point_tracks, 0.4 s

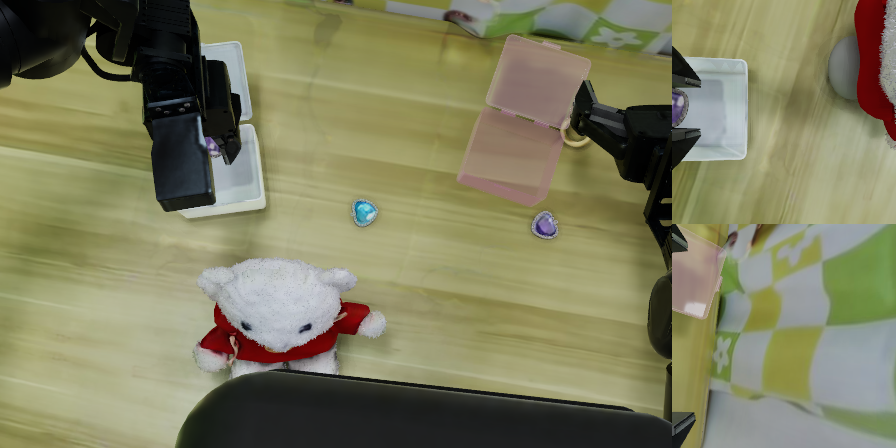R 301 -141 800, -1 -70 72, 100 0 0, 107. L -135 -77 835, 3 38 92, -99 13 -2, 32. Camera 920, 0 -15 -99
0: (673.4, 160.1, 0.714)
1: (573.4, 83.6, 0.800)
2: (699.6, 83.0, 0.800)
10: (183.7, 88.0, 0.724)
11: (182.7, 153.2, 0.834)
12: (232.0, 146.9, 0.835)

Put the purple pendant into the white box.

0: (662.4, 150.7, 0.719)
1: (584.4, 82.3, 0.811)
2: (668.4, 83.4, 0.811)
10: (185.8, 94.7, 0.737)
11: (189.2, 157.3, 0.847)
12: (228.0, 152.7, 0.848)
